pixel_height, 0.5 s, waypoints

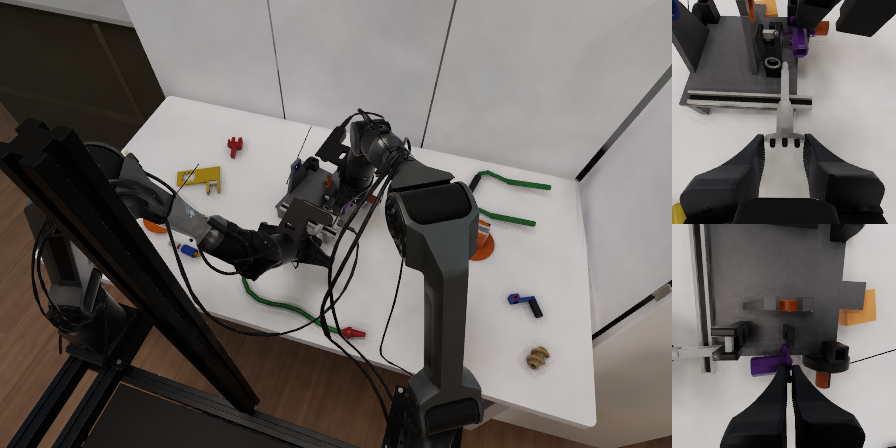R 34 703 573, -11 97 21, 51 -12 85, 6. L -55 725 467, 33 73 59, 86 3 -51, 35. Camera 799, 0 82 57, 100 0 0

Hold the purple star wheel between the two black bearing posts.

R351194096500500500494 L306239075500501501465
